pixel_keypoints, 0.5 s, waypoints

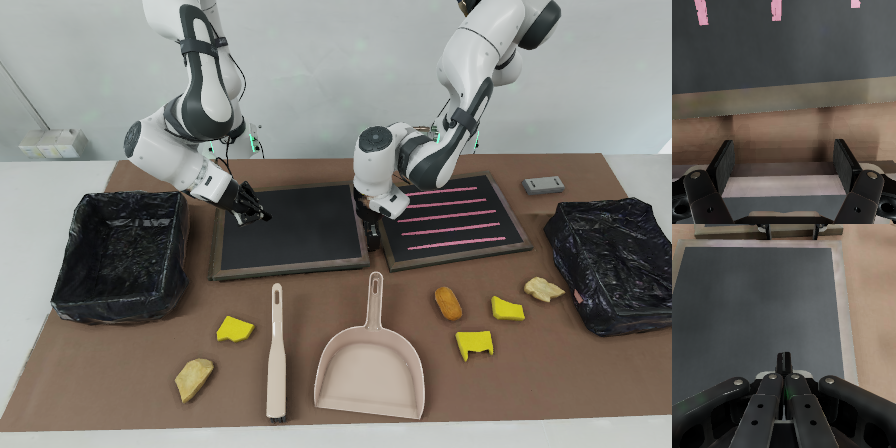R -173 -18 954, 61 41 68, 12 80 -59, 0. L 90 38 1058, 3 62 79, 10 78 -62, 81. Camera 889, 0 -60 -80

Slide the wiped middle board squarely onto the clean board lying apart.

R391456500430486498430492502 L529484504529546508524505502
